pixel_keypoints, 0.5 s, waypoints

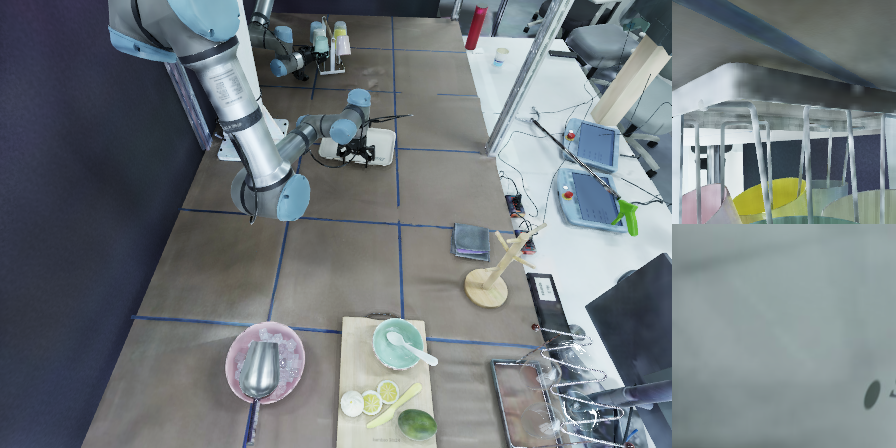R 77 -238 1391, 0 57 82, 98 16 -11, 87. L -70 -865 1725, 62 -54 56, -77 -54 34, 71. Camera 1006, 0 -58 -82

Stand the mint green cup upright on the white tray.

R519379487506410488530416488 L470244488482232484490237492
